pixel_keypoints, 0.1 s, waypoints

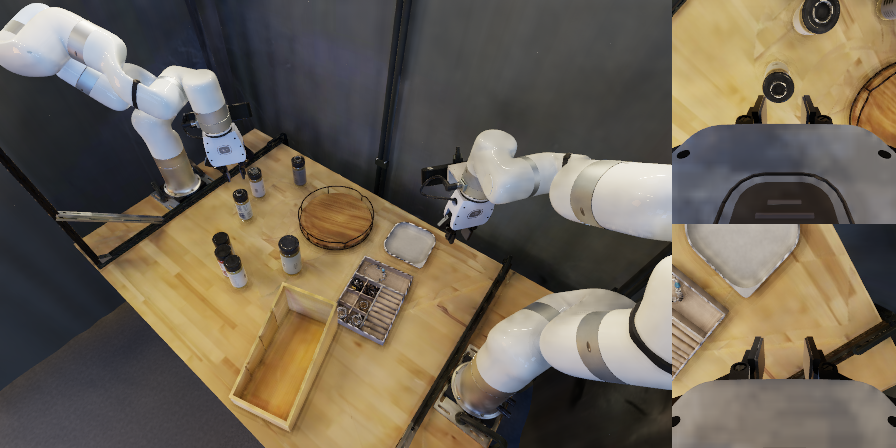R 310 29 919, 0 64 77, 97 -20 16, 36. L -289 -141 1039, 6 63 78, 97 -22 10, 35. Camera 895, 0 -64 -77

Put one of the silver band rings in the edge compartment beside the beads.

R634469501609521499632514501 L392389527409434526394441520
